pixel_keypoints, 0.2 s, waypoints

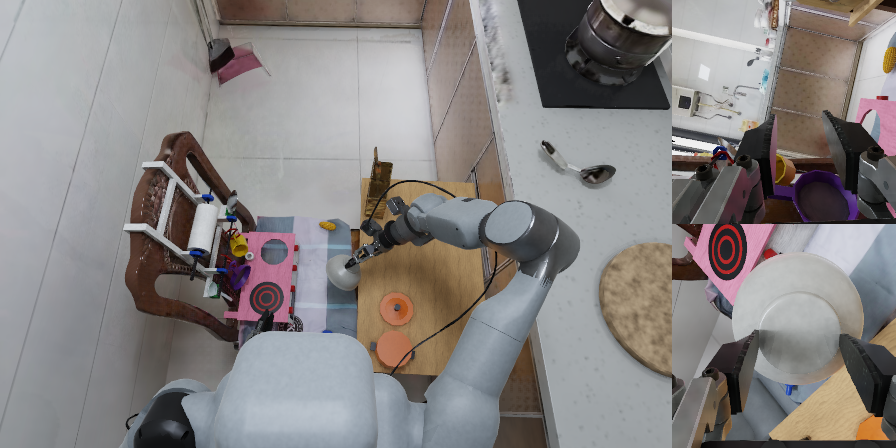R 51 114 1225, -56 50 66, 66 -21 72, 55. L -184 248 1166, 29 -89 37, 25 44 86, 29. Camera 1420, 1 -41 -91

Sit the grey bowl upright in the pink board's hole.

R543530496509561500517558478 L422692482445631482436623476
